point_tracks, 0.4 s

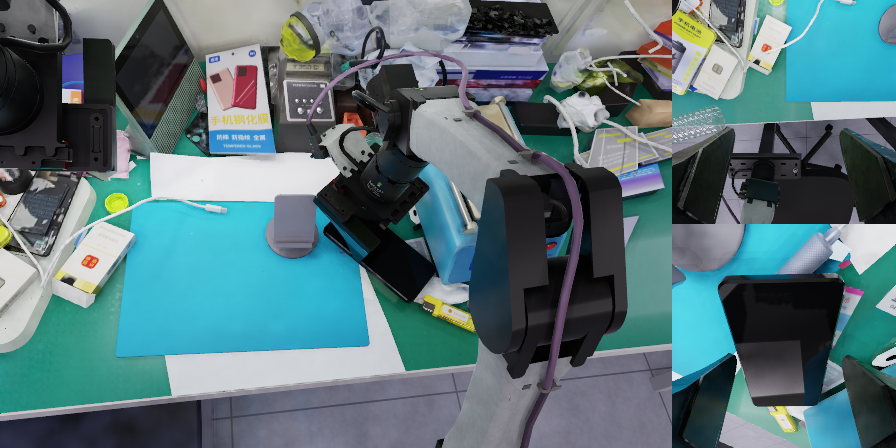R 55 12 789, -32 43 85, 61 -59 53, 87. L -247 -51 469, -15 3 99, 99 0 15, 87. Camera 725, 14 -48 -87
0: (410.6, 192.6, 0.687)
1: (352.3, 255.3, 0.761)
2: (395.0, 210.8, 0.817)
10: (-22.4, 137.7, 0.350)
11: (112.6, 164.7, 0.477)
12: (-21.6, 162.4, 0.460)

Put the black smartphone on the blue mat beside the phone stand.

0: (406.3, 200.9, 0.698)
1: (349.6, 262.7, 0.771)
2: (392.1, 218.2, 0.828)
10: (-22.5, 137.8, 0.350)
11: (112.5, 164.8, 0.477)
12: (-21.7, 162.4, 0.460)
